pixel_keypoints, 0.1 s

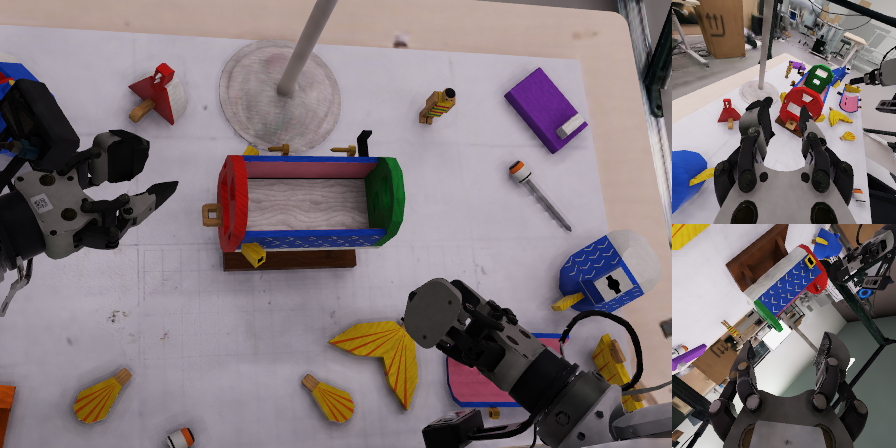R 93 65 751, -71 -60 38, -49 3 -87, 90. L -166 -46 717, 78 -40 48, 58 74 -34, 33. Camera 852, 27 -27 -92

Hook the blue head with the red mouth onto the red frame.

R698727500619593502572612497 L191531514328456507291399512
